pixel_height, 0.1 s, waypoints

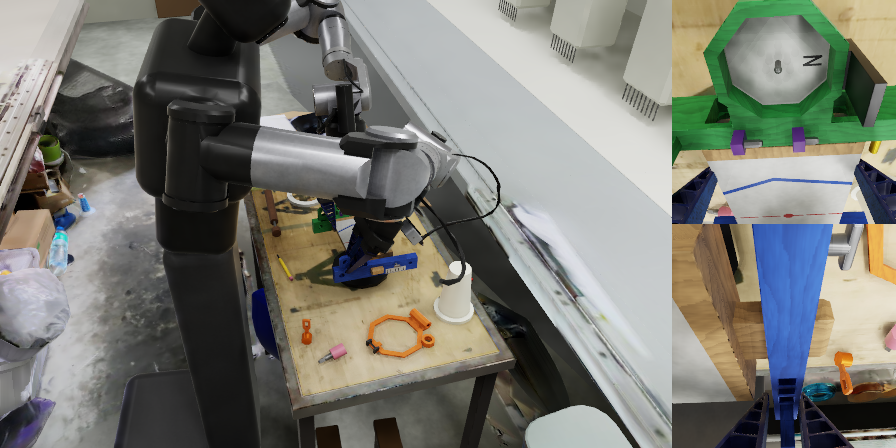R 22 802 886, -47 87 -17, 27 -4 -96, 22. L 39 806 1039, 8 96 -28, 96 -1 28, 92. Camera 905, 0 62 79, 100 0 0

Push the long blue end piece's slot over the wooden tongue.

R349268102499500500501 L355222099500499501460
